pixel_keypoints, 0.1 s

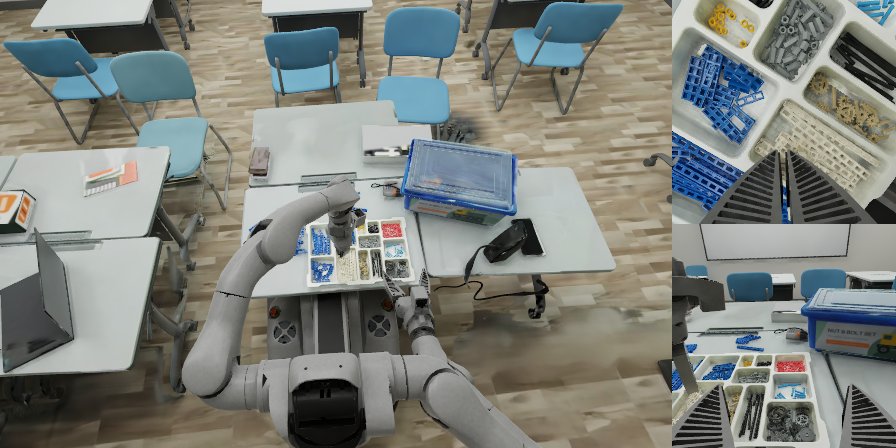R 219 158 1205, -6 -59 80, 100 -6 4, 119. L 19 109 1374, 3 53 84, 58 68 -45, 5. Camera 1271, -3 -53 -85

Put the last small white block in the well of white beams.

L506520503507547504505542501
